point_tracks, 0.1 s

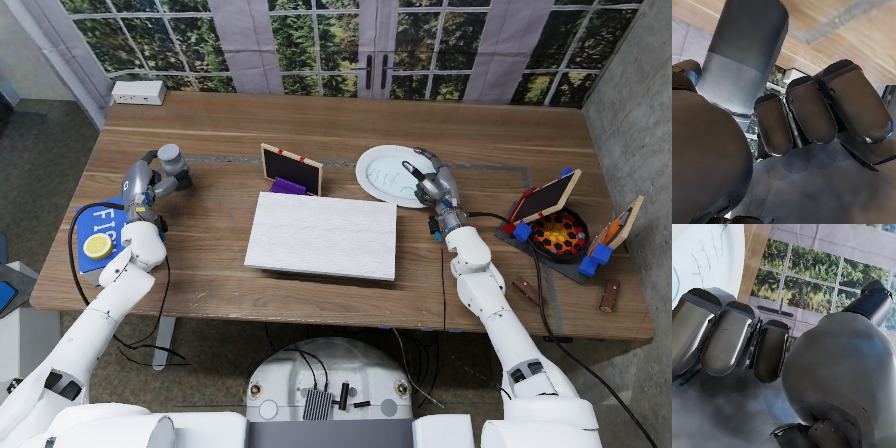R 177 -150 1073, -87 -47 15, -36 39 -85, 95, tips -71 -105 234, -75 -221 233, -25 -143 134, -4 -144 128, 9 -151 122. L -399 -142 1075, 39 -25 89, -86 -46 25, 55, tips -88 127 225, -89 193 225, -40 140 131, -21 144 128, -4 149 121. Camera 986, 1 -50 -86
0: (451.8, 185.6, 1.054)
1: (412.5, 157.4, 1.121)
2: (402.3, 170.1, 1.024)
3: (-0.071, -0.105, 0.234)
4: (-0.075, -0.221, 0.233)
5: (-0.025, -0.143, 0.134)
6: (-0.004, -0.144, 0.128)
7: (0.009, -0.151, 0.122)
10: (136.7, 174.0, 0.969)
11: (163.9, 160.4, 1.085)
12: (186.8, 173.1, 1.066)
13: (-0.088, 0.127, 0.225)
14: (-0.089, 0.193, 0.225)
15: (-0.040, 0.140, 0.131)
16: (-0.021, 0.144, 0.128)
17: (-0.004, 0.149, 0.121)

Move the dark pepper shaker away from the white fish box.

10: (147.5, 174.8, 0.992)
11: (179.3, 164.3, 1.102)
12: (189.0, 169.5, 1.094)
